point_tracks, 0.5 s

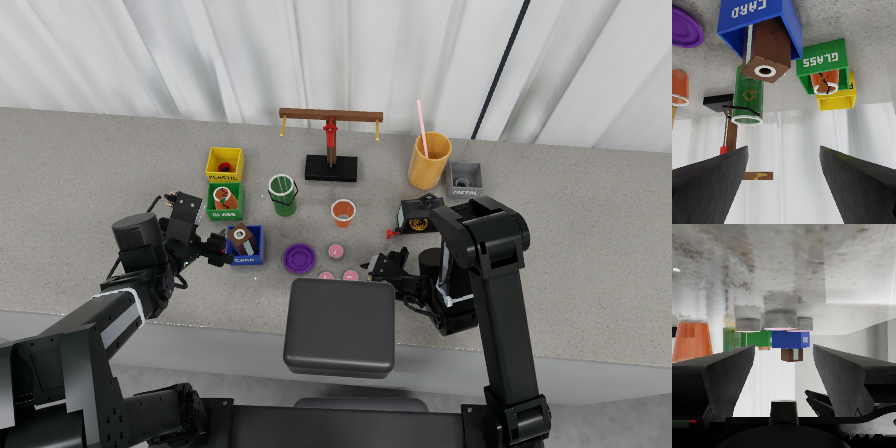R 54 118 925, -83 -11 54, -38 82 -42, 55. L -242 11 818, 24 -37 90, -95 -29 14, 55. Camera 920, 0 -45 -89
0: (412.9, 289.5, 0.860)
1: (367.1, 263.9, 0.941)
2: (354.7, 294.5, 0.909)
10: (172.2, 257.7, 0.710)
11: (191.3, 224.4, 0.823)
12: (226.9, 235.6, 0.813)

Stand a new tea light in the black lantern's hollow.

0: (412.7, 289.0, 0.860)
1: (367.6, 262.7, 0.942)
2: (354.6, 293.3, 0.910)
10: (172.0, 257.6, 0.710)
11: (190.9, 224.3, 0.823)
12: (227.0, 235.7, 0.813)
